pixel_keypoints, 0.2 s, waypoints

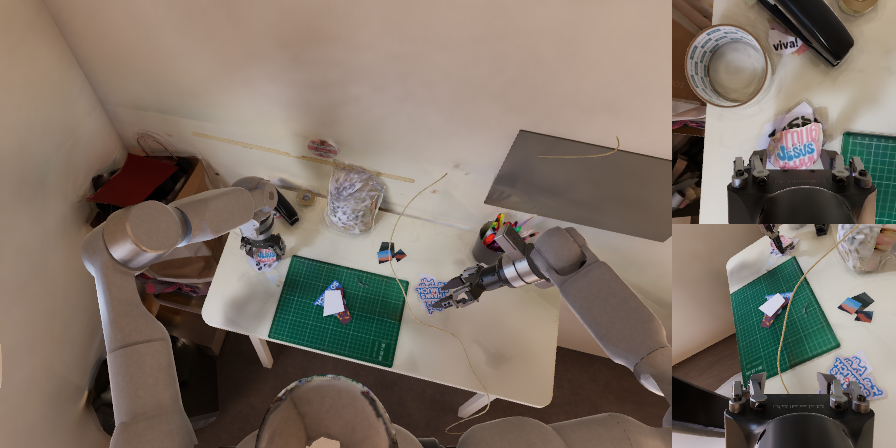R 231 160 1291, -65 36 67, 46 -52 72, 61. L -176 83 1458, 0 45 90, 99 12 -6, 62. Camera 1362, 1 -44 -90

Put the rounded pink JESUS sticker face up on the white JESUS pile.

R647584500596625498609590502 L425519500449553500411546500
